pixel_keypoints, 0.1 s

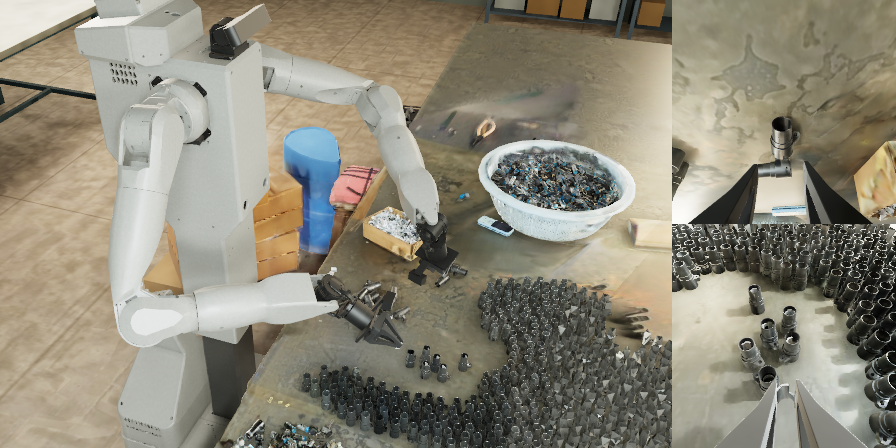R 150 288 1748, 81 58 8, -30 52 -80, 14. L 290 133 2010, 20 60 78, -76 -41 51, 33. Camera 1310, 0 -83 -56

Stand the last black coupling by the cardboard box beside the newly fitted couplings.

R521634499563670497560682500 L592541496593570495605580496
